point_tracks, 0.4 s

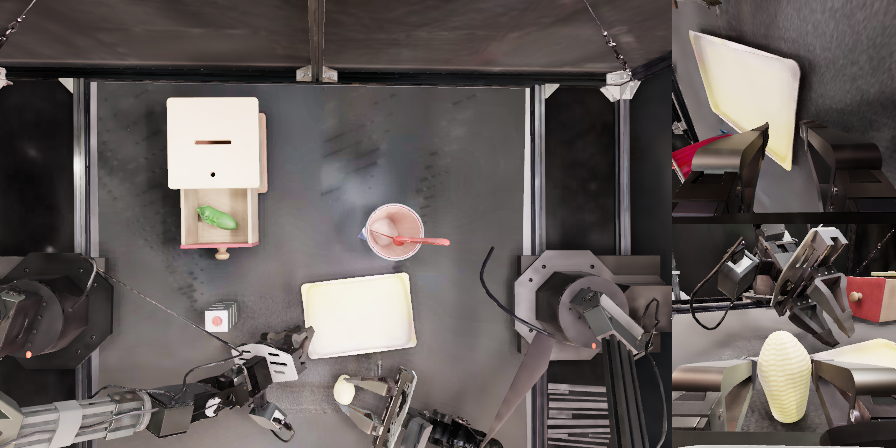R 17 304 783, -94 -35 -2, 35 -94 3, 38. L -59 197 791, 59 -28 76, -76 11 64, 26. Camera 826, 4 0 -100
0: (407.2, 414.9, 0.785)
1: (339.6, 407.2, 0.782)
2: (350.7, 377.0, 0.784)
10: (255.8, 366.6, 0.700)
11: (295.1, 331.5, 0.805)
12: (313.0, 332.7, 0.776)

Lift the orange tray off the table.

0: (408.1, 411.2, 0.790)
1: (344.6, 393.3, 0.791)
2: (348.4, 383.0, 0.791)
10: (256.2, 363.8, 0.713)
11: (294.7, 329.6, 0.818)
12: (311.9, 330.7, 0.790)
